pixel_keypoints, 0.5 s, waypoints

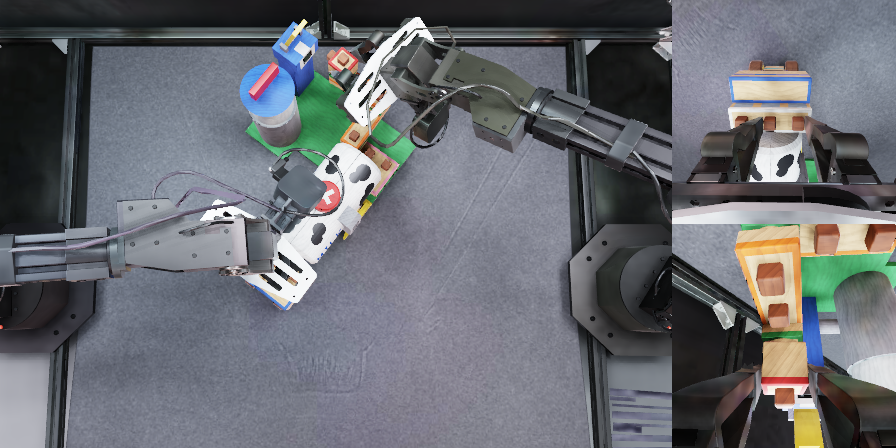R 14 -228 736, -50 -30 81, -62 78 -10, 31. L -98 47 706, 2 13 99, -81 -59 9, 45. Camera 844, 0 -12 -99

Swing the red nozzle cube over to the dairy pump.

R546279490500265488491280492 L414539502423542499434554505
